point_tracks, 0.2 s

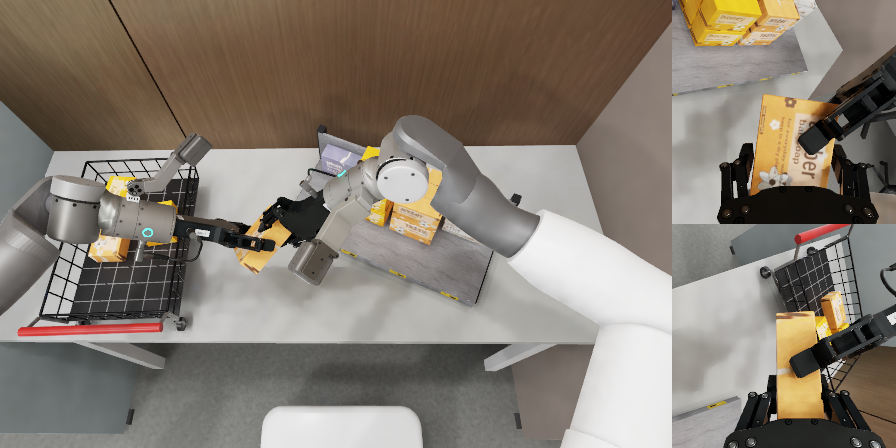R -100 16 669, -72 34 60, -67 -57 -48, 34. L -124 23 679, 84 16 52, 47 25 -85, 72. Camera 879, -3 -45 -89
0: (326.7, 206.4, 0.597)
1: (286.4, 242.7, 0.682)
2: (261.6, 224.2, 0.656)
10: (185.1, 226.0, 0.617)
11: (269.6, 246.0, 0.640)
12: (252.0, 230.5, 0.718)

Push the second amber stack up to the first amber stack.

0: (332.0, 207.4, 0.601)
1: (283.6, 237.3, 0.678)
2: (274.8, 230.0, 0.669)
10: (169.4, 223.4, 0.606)
11: (256.2, 243.2, 0.632)
12: (238.5, 227.5, 0.709)
